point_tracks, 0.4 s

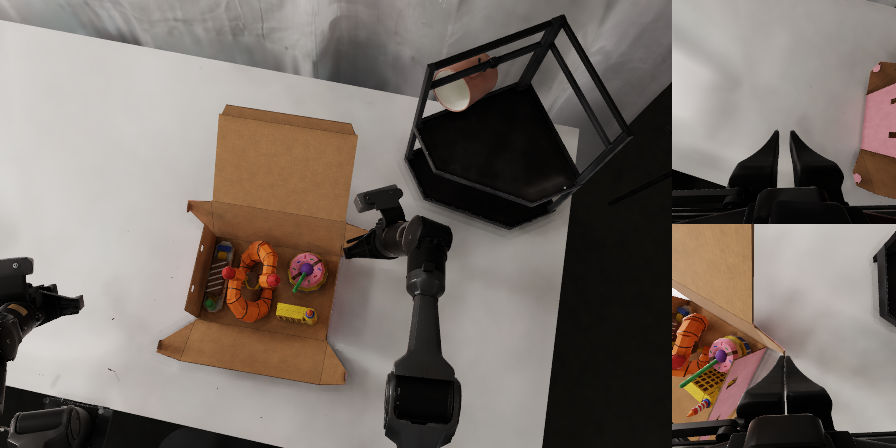R 69 32 1224, -32 6 95, 91 -27 32, 2. L -491 115 1123, -4 -23 97, 100 -8 2, 16. Camera 1272, 0 -28 -96
0: (400.0, 238.8, 1.110)
1: (368.0, 242.8, 1.220)
2: (378.8, 239.4, 1.228)
10: (16.4, 318.0, 1.006)
11: (57.7, 290.9, 1.123)
12: (36.4, 292.5, 1.122)

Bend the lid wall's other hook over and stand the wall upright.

0: (389.9, 241.2, 1.105)
1: (366.1, 242.5, 1.220)
2: (376.4, 241.1, 1.224)
10: (16.4, 318.0, 1.006)
11: (57.9, 291.0, 1.123)
12: (36.4, 292.7, 1.123)
